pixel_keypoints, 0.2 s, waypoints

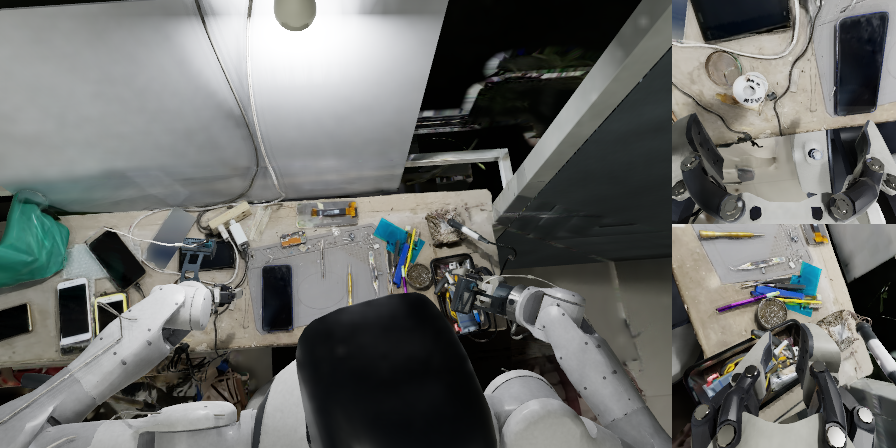R 265 125 1225, -67 -22 71, 27 -96 -5, 22. L -275 149 1233, 3 -1 100, 100 5 -3, 125. Camera 1364, -1 -32 -95

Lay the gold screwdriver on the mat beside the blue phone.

R658602505610596507612573507 L363610500411601500345596500
